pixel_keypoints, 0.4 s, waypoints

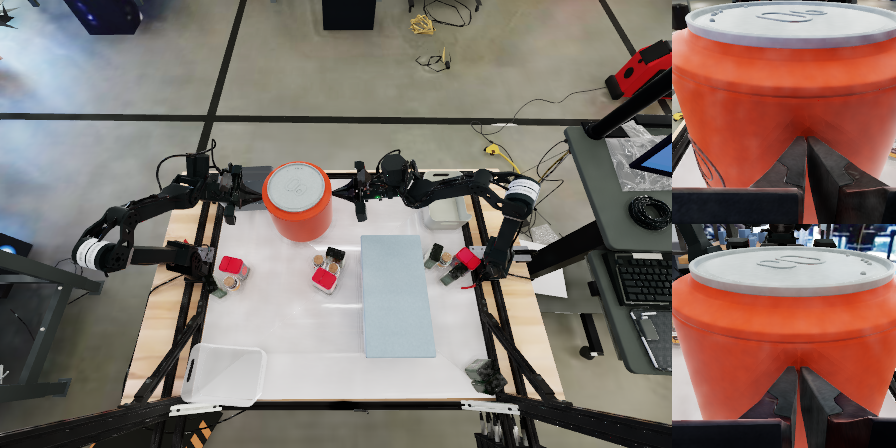R 0 -91 871, -98 8 20, 1 -91 42, 0. L -228 -81 878, 97 9 21, 2 90 -44, 0. Camera 925, -1 -42 -91

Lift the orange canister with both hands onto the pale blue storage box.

R546405335499418335499409336 L363411340412424341413415343
